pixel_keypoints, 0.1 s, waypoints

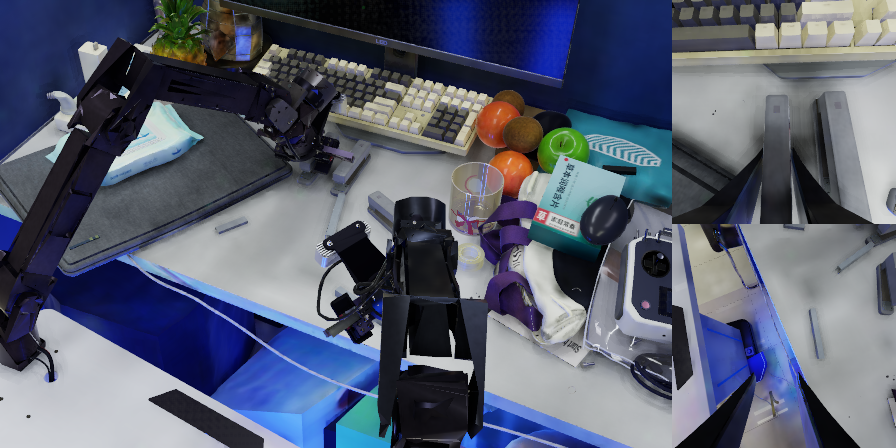R 27 117 1223, -38 31 87, 76 -44 48, 39. L -30 -106 1582, 27 26 93, 89 29 -34, 27. Camera 1024, 0 -73 -69

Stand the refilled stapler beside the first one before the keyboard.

R559599500502653499538617501 L461369504491405507472395504
